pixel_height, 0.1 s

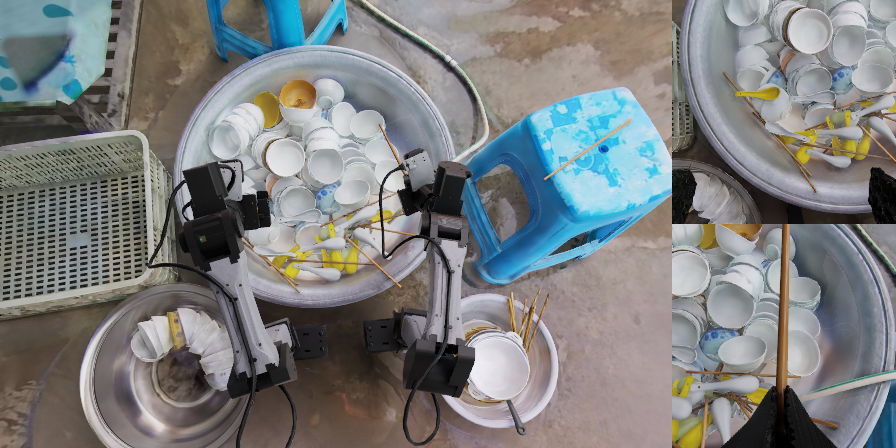R 163 954 374, -26 69 68, 91 -6 41, 6. L -199 844 274, -5 88 47, 100 0 10, 94. Camera 1418, 0 96 27, 100 0 0

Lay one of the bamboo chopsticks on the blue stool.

R445165544506539503494 L238206575
